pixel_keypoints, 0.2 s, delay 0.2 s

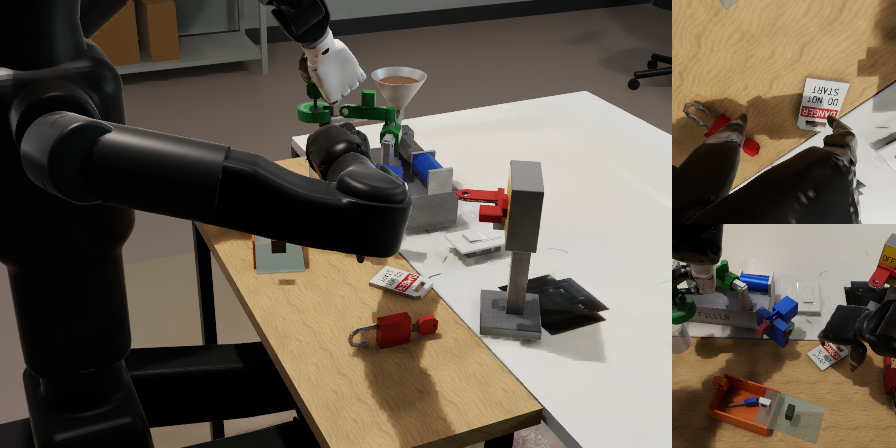R 54 35 1344, 12 92 36, 41 -38 83, 74, tips 16 72 173, 16 158 188, 6 91 124, -9 97 116, -31 110 118. L -37 -243 1551, -30 1 95, 69 70 20, 32, tips -12 94 163, -12 149 170, -3 111 116, 11 112 111, 34 113 109. Camera 768, 0 -88 -48

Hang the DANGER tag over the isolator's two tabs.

R529439534530563529557526528t500500500i500499500 L499281501484304499476293503i500500500
